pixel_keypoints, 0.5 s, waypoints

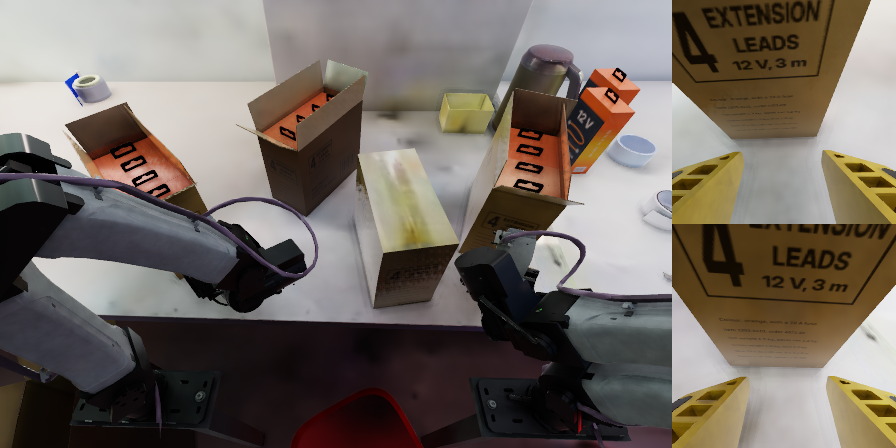R 307 77 589, 39 -33 86, 92 23 -33, 59. L -238 68 594, -59 -18 79, 74 -51 43, 60. Camera 563, -1 -63 -78

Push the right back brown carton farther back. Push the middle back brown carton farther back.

R663609498638550496680566501 L395584527388538513354571513
